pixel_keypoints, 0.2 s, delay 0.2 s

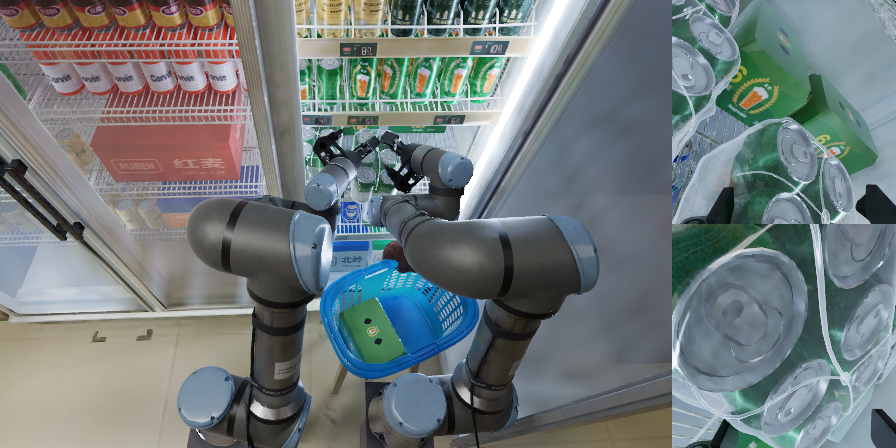R 161 -217 1167, -36 -32 87, -66 -57 -49, 88. L 79 -221 1152, 38 -50 78, 69 -41 -60, 88. Camera 984, 2 -54 -84

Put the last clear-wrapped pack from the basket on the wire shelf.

R574399504563406503542371503 L514410504543373503516401503
